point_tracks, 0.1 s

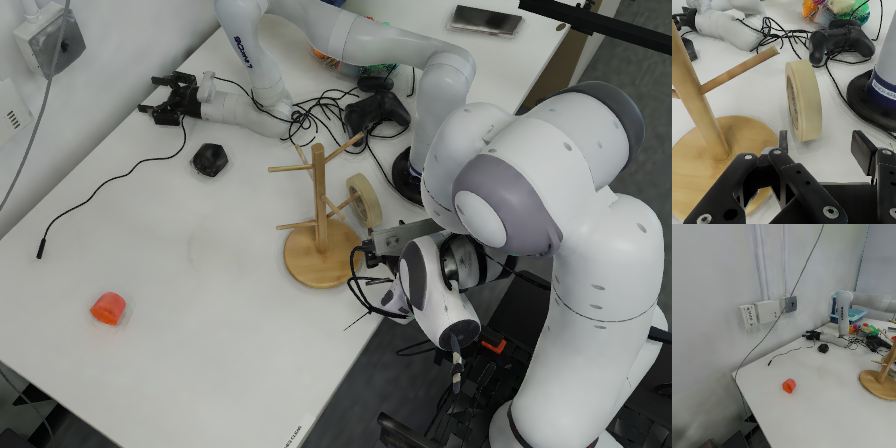R 98 11 1361, -27 -47 84, 96 -22 18, 59. Camera 1261, 0 -54 -84
0: (408.4, 261.4, 1.260)
1: (367.3, 234.4, 1.354)
2: (405.6, 225.4, 1.368)

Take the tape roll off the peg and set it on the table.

0: (408.4, 263.6, 1.251)
1: (368.2, 236.2, 1.347)
2: (407.1, 226.8, 1.359)
